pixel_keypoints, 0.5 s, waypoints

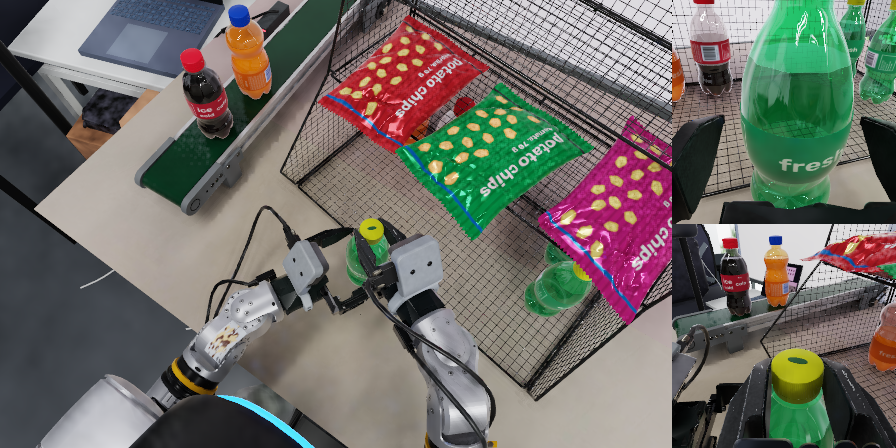R 43 9 553, -45 -76 47, 89 -40 21, 29. L 36 46 619, 88 -41 24, 47 79 -40, 81. Camera 684, 0 -44 -90

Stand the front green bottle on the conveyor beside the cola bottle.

R587633499528515505542506494 L455601501540564519525524484
